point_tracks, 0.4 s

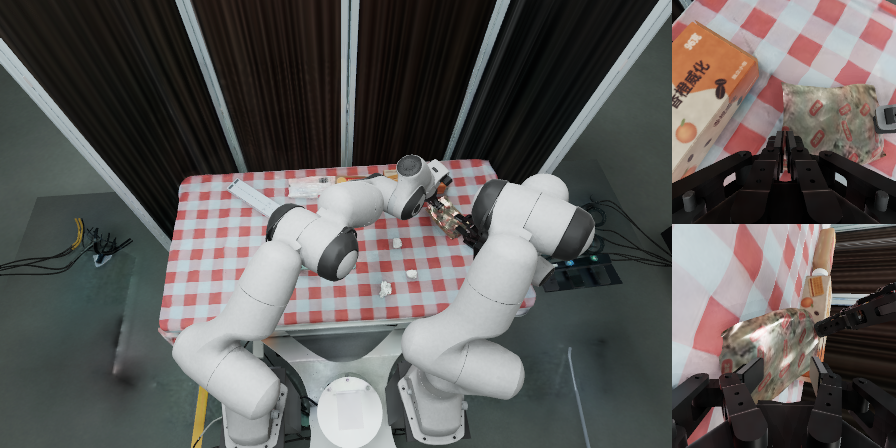R 421 -2 1371, -55 -47 69, -21 -72 -66, 45. L 334 -78 1390, 41 25 88, 56 69 -46, 4. Camera 1236, -1 -51 -86
0: (487.9, 241.1, 1.288)
1: (459.5, 230.3, 1.392)
2: (459.3, 216.6, 1.349)
10: (425.3, 190.2, 1.284)
11: (434.9, 203.8, 1.384)
12: (430.2, 199.2, 1.395)

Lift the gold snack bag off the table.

0: (488.3, 240.4, 1.283)
1: (460.1, 230.3, 1.389)
2: (459.5, 216.4, 1.347)
10: (425.3, 190.1, 1.284)
11: (435.0, 203.8, 1.384)
12: (430.2, 199.1, 1.395)
